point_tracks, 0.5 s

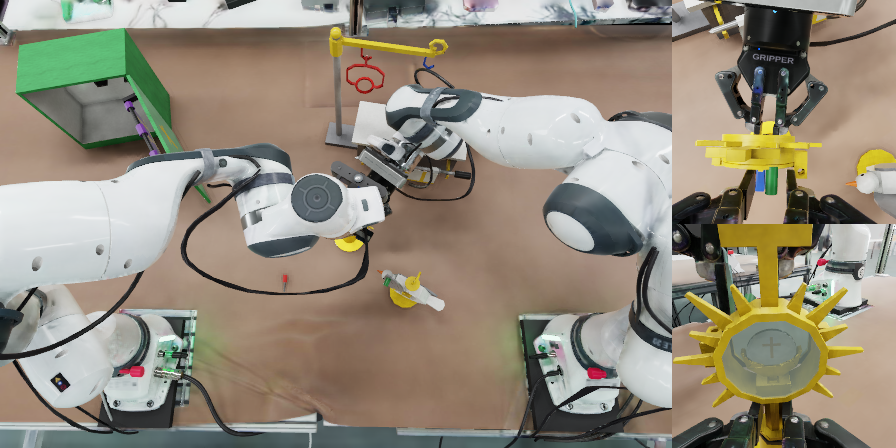R 38 -4 991, -58 80 14, -77 -60 23, 17. L 27 7 901, 16 11 98, 84 51 -20, 26. Camera 1051, -2 -32 -95
0: (380.4, 182.7, 0.975)
1: (357.1, 226.8, 0.987)
2: (345.6, 218.0, 0.995)
10: (339.7, 220.8, 0.783)
11: (356.8, 232.2, 0.896)
12: (339.3, 221.7, 0.905)

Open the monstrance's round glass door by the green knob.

0: (380.4, 182.7, 0.974)
1: (354.4, 224.8, 0.989)
2: (348.1, 220.0, 0.993)
10: (340.1, 221.6, 0.782)
11: (357.2, 233.0, 0.895)
12: (339.7, 222.3, 0.905)
